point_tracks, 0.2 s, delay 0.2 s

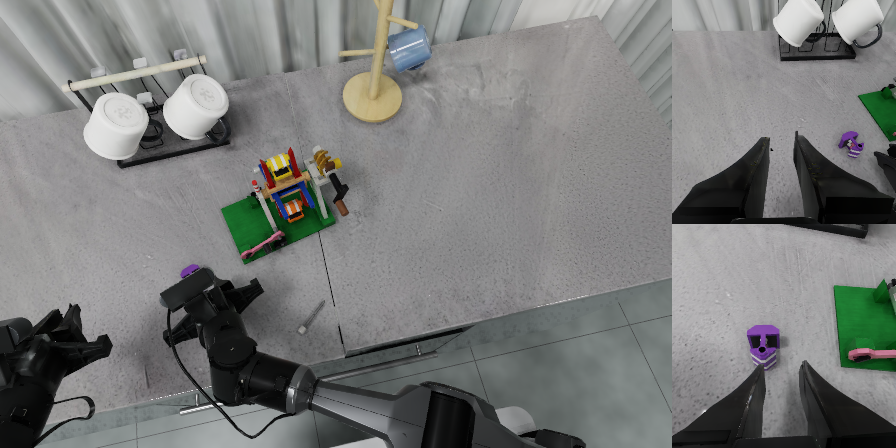R -213 107 719, -41 -33 85, 84 -51 20, 26. L -366 127 580, -16 -51 85, 98 -19 7, 18. Camera 759, -1 -40 -92
0: (221.4, 326.4, 0.617)
1: (196.1, 295.7, 0.715)
2: (221.0, 280.8, 0.724)
10: (24.0, 393.6, 0.479)
11: (78.8, 315.6, 0.581)
12: (50.2, 321.4, 0.579)

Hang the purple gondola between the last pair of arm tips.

0: (214.4, 327.6, 0.621)
1: (187.7, 296.1, 0.716)
2: (212.9, 280.9, 0.726)
10: (23.7, 393.8, 0.478)
11: (78.5, 315.8, 0.581)
12: (50.0, 321.6, 0.579)
